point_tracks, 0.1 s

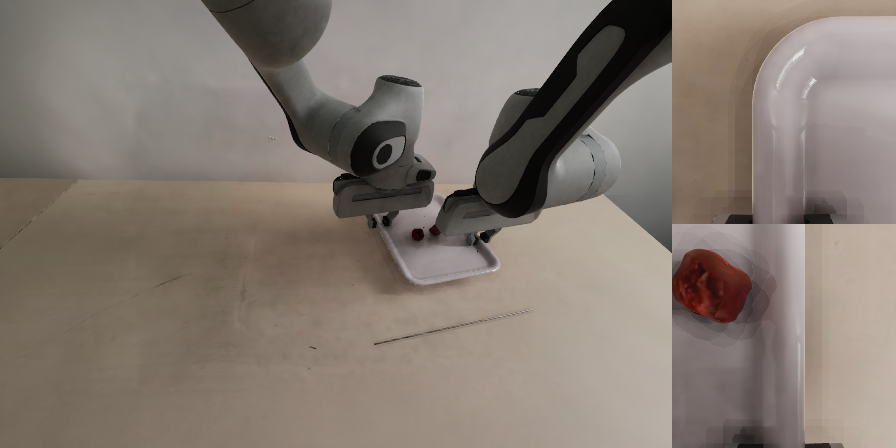R 287 29 631, -2 77 64, 97 -14 19, 16. L 93 -5 668, -2 76 64, 97 -13 20, 19. Camera 463, 2 -77 -64
0: (500.1, 188.3, 0.554)
1: (471.0, 239.8, 0.627)
2: (486.6, 237.2, 0.634)
10: (386.9, 172.5, 0.591)
11: (388.3, 220.5, 0.672)
12: (370.9, 222.9, 0.664)

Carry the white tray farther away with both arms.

0: (496.8, 181.2, 0.567)
1: (470.2, 232.2, 0.642)
2: (482.6, 230.1, 0.647)
10: (385.6, 166.5, 0.606)
11: (385.3, 214.6, 0.685)
12: (372.3, 216.3, 0.680)
